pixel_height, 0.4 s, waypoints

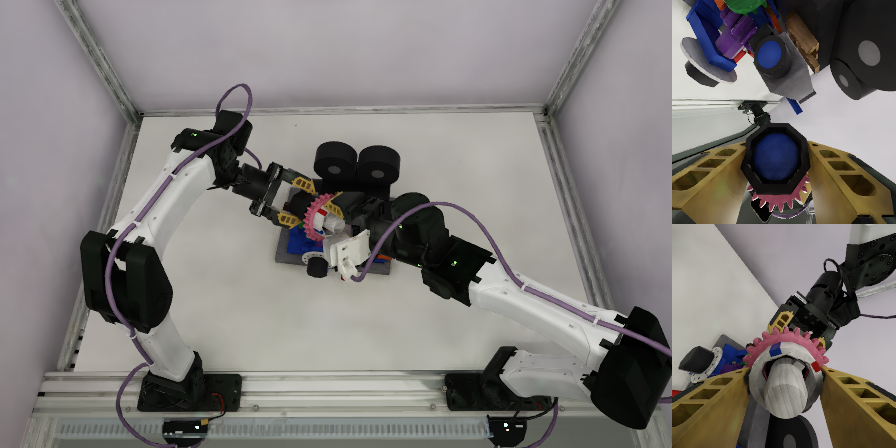R -20 697 402, -83 30 47, -4 -87 49, 60. L -74 728 455, 85 50 -14, 43 -51 75, 50. Camera 966, -2 87 49, 100 2 0

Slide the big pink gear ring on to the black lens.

R328217272500501505459 L304206238500500500459
